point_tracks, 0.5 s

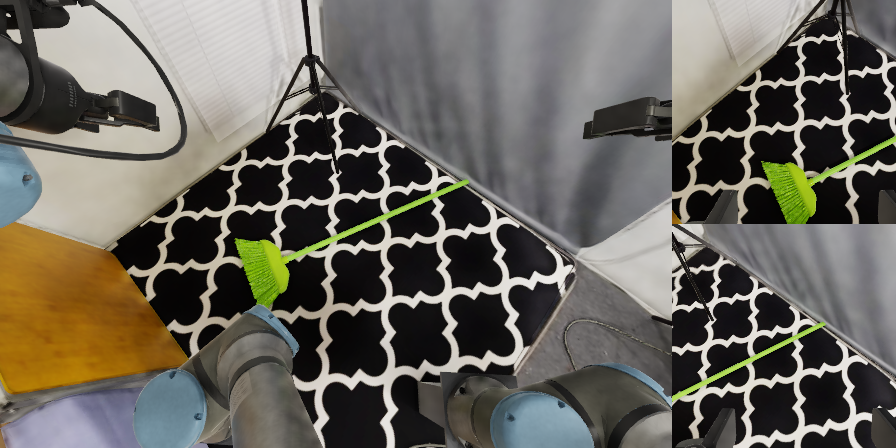R 373 -120 402, 3 -11 99, 100 4 -3, 88. L -308 -146 455, 4 -8 100, 100 -1 -5, 88. Camera 1176, -2 -42 -91
0: (737.5, 108.5, 0.283)
1: (579.5, 131.1, 0.404)
2: (663.7, 133.6, 0.401)
10: (48.3, 98.9, 0.335)
11: (163.0, 124.6, 0.452)
12: (92.5, 126.2, 0.457)

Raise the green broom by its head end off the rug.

10: (70.0, 87.1, 0.381)
11: (169.5, 112.8, 0.498)
12: (107.6, 127.8, 0.504)
